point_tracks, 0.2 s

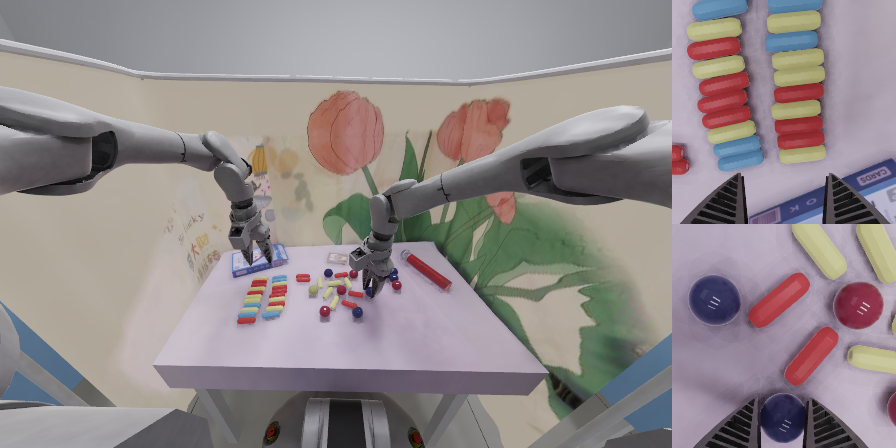R 118 232 724, -5 83 55, -48 -50 72, 34. L -268 133 739, -1 79 61, -100 -1 0, 60. Base. Camera 579, 1 -88 -48
0: (375.2, 265.6, 0.658)
1: (374.6, 296.3, 0.705)
2: (365.4, 285.1, 0.743)
10: (252.8, 235.8, 0.666)
11: (249.5, 261.3, 0.739)
12: (271.9, 261.6, 0.739)
base: (0.000, 0.000, 0.000)

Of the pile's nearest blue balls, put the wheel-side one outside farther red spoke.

0: (375.2, 265.4, 0.659)
1: (376.1, 297.8, 0.700)
2: (364.2, 283.4, 0.750)
10: (252.8, 235.8, 0.666)
11: (249.6, 261.3, 0.739)
12: (271.9, 261.6, 0.739)
